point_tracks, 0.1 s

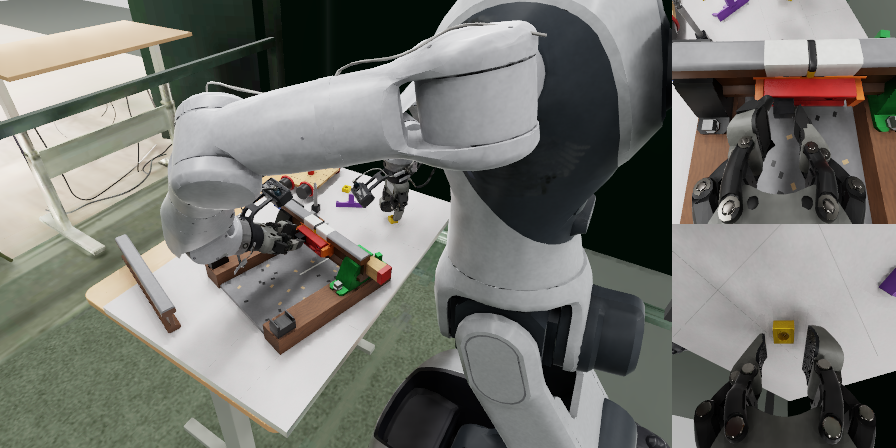R 156 -28 1166, -1 80 60, -33 -57 75, 39. L -91 36 963, 65 7 76, 66 45 -60, 20. Camera 698, 0 -80 -60
0: (397.7, 175.5, 1.094)
1: (398.1, 219.9, 1.144)
2: (388.9, 207.9, 1.188)
10: (252.9, 237.6, 0.872)
11: (300.8, 244.4, 0.951)
12: (290.1, 235.9, 0.975)

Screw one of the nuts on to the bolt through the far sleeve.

0: (397.6, 178.3, 1.098)
1: (398.0, 222.3, 1.148)
2: (389.0, 210.6, 1.192)
10: (252.8, 237.6, 0.872)
11: (298.0, 242.3, 0.957)
12: (292.7, 238.0, 0.969)
